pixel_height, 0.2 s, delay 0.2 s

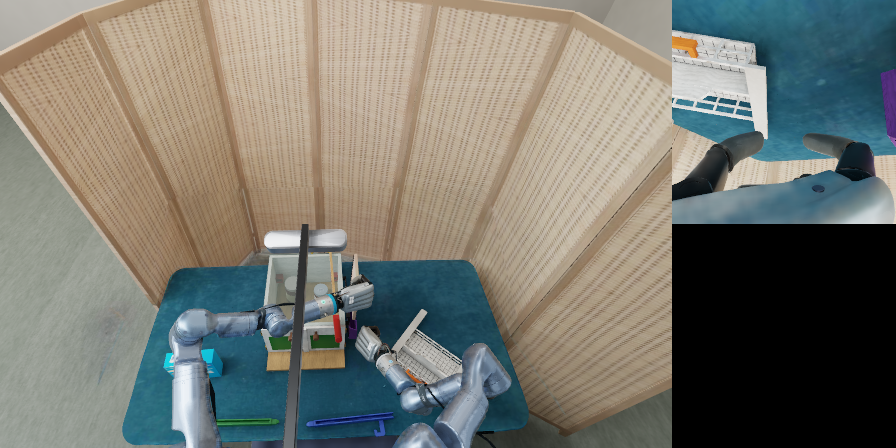R 153 1141 515, 49 74 46, -79 16 59, 33, tips 7 100 117, -1 126 143, -13 85 74, -31 81 76, -47 82 64. L 75 922 598, 3 56 83, 100 1 -4, 10, tips -14 94 106, 3 107 142, 13 71 73, 29 75 69, 47 77 66. Camera 1283, 1 73 69, 100 -1 0

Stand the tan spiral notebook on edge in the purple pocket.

R378344141505490491506t500500499i500499500 L356290338499497498490t500500501i500500500
